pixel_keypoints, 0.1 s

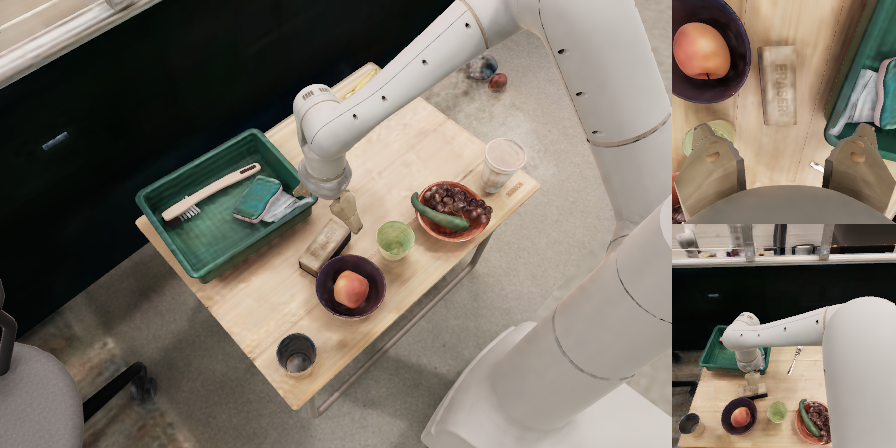R -17 -27 1111, 0 51 86, -80 -51 30, 139. Camera 1088, 0 -51 -86

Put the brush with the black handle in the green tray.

R495434497526510500466458495
